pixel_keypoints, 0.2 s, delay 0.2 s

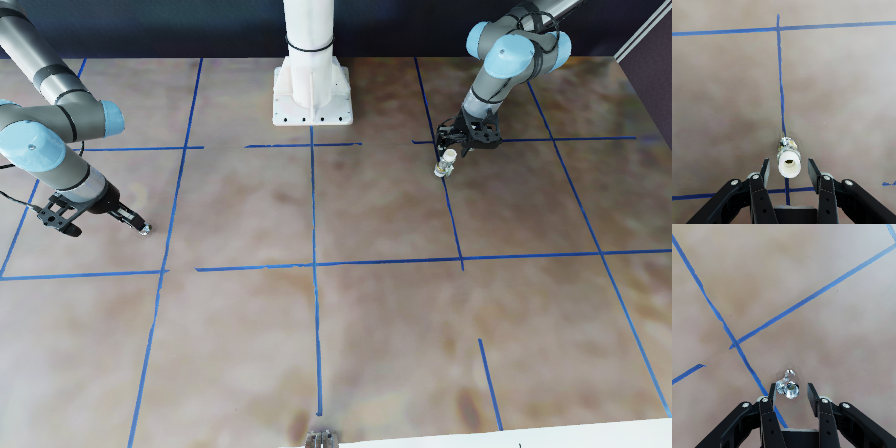R -519 -6 796, -3 41 91, -88 -45 17, 51. L 328 -200 881, -4 42 91, -100 -3 -3, 60. Camera 805, 4 -42 -91

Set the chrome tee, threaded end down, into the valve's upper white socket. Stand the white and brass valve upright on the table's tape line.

R269464507310508506287488507 L631351507598395506629397506
